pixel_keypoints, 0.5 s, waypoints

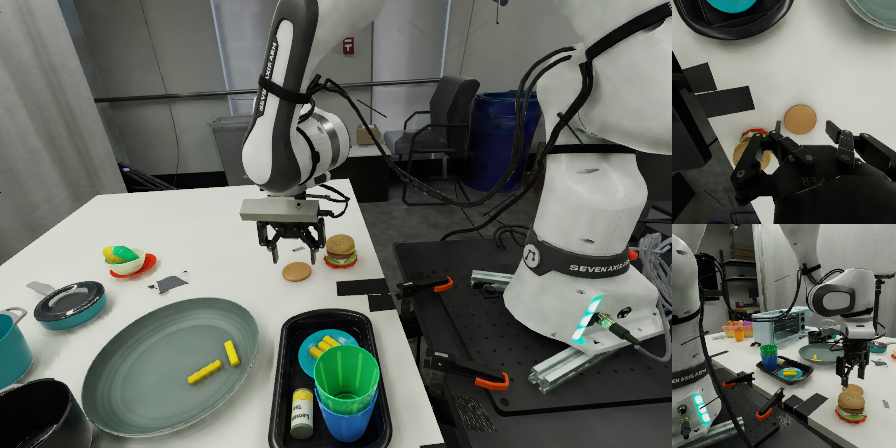R -90 79 719, 3 87 48, -99 -3 12, 79. Camera 449, -4 -88 -48

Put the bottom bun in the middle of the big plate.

R455497519481569518441567517
